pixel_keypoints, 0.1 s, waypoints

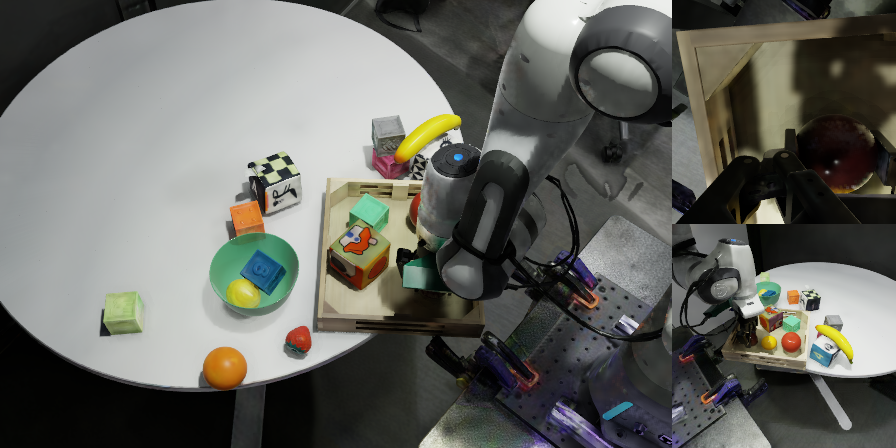R 172 111 1227, 2 58 81, -99 -10 10, 53. Camera 1110, 0 -56 -83

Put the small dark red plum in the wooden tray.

R603538499605594502585590499
